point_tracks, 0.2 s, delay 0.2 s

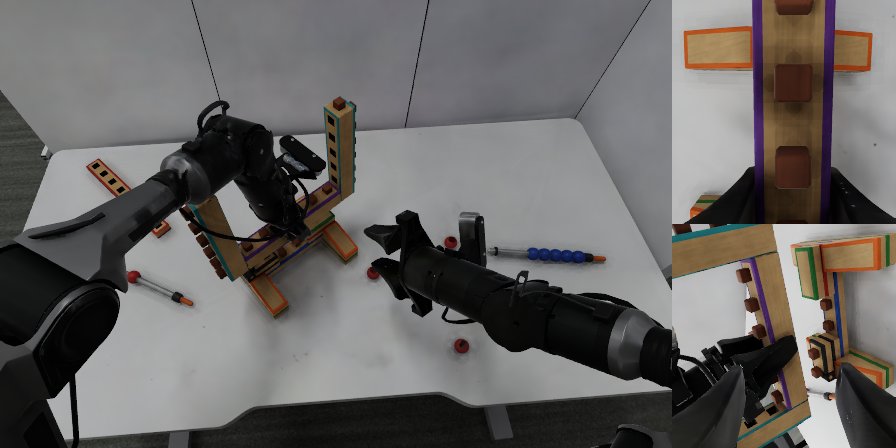R 60 33 587, -56 -26 78, 21 87 44, 46. L -79 1 689, 16 43 89, 66 62 -42, 31. Camera 704, -1 -54 -84
0: (446.9, 279.0, 0.492)
1: (375.6, 226.6, 0.572)
2: (383.6, 267.8, 0.601)
10: (264.0, 186.8, 0.582)
11: (297.1, 234.9, 0.678)
12: (277.5, 215.1, 0.699)

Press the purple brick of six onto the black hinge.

0: (405.1, 313.4, 0.495)
1: (323.9, 257.3, 0.547)
2: (341.5, 283.8, 0.594)
10: (262.5, 193.7, 0.602)
11: (287.6, 233.7, 0.705)
12: (280.4, 225.9, 0.713)
